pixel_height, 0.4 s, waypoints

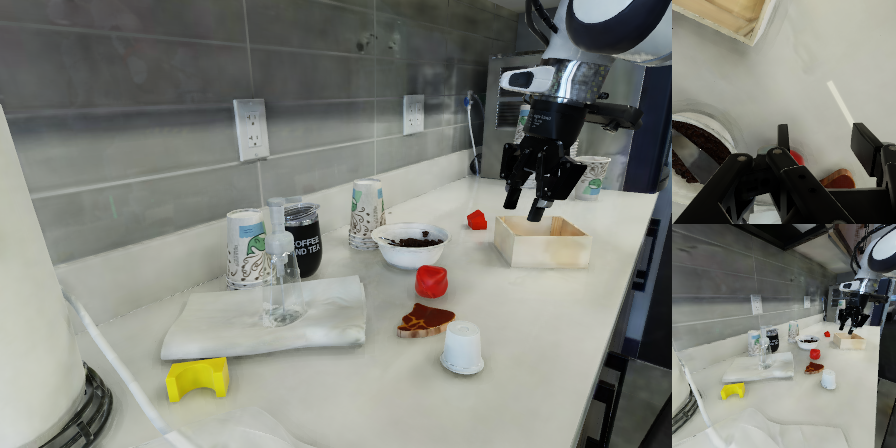R 291 178 593, -21 98 5, 29 11 -95, 51. Camera 314, -1 31 95, 100 4 0

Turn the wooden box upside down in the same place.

R568209119486539528485
